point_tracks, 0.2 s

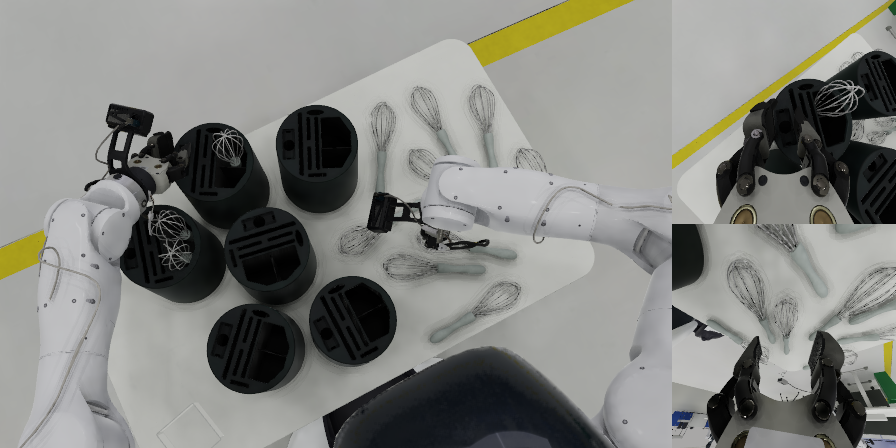R 184 5 1126, 3 21 98, 20 -96 20, 68. L -275 -133 1042, 33 -58 75, 94 21 -26, 21. Camera 1227, 0 -21 -98
0: (442.2, 212.1, 1.009)
1: (429.4, 249.0, 1.117)
2: (437.0, 204.5, 1.135)
10: (139.5, 184.0, 0.953)
11: (189.5, 150.2, 1.037)
12: (169.1, 146.0, 1.047)

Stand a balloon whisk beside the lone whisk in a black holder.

0: (443.9, 214.5, 1.022)
1: (433.4, 251.6, 1.130)
2: (440.8, 207.2, 1.148)
10: (140.2, 185.3, 0.955)
11: (190.2, 152.1, 1.040)
12: (169.5, 147.9, 1.051)
